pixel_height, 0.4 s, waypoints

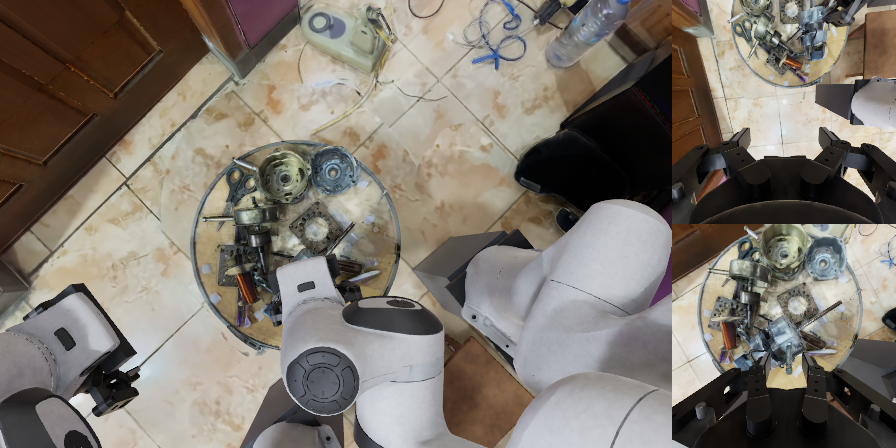R -34 829 -62, -6 98 19, 96 1 26, 40. L -285 661 -116, 3 100 -1, 63 -2 -78, 85. Camera 982, 0 100 5, 100 0 0

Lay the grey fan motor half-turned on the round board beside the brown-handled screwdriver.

R317287137503498500501
